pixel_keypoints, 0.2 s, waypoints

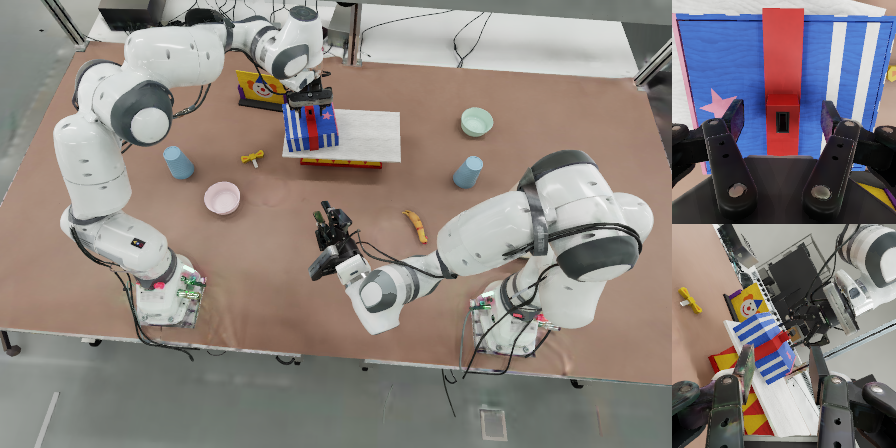R -37 -38 1010, -44 -82 36, 47 -55 -69, 40. L -84 -358 1221, -2 42 91, -99 14 -8, 60. Camera 1190, 2 -40 -92

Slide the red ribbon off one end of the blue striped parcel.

R506535500481489503493468497 L471296503461339504485335504
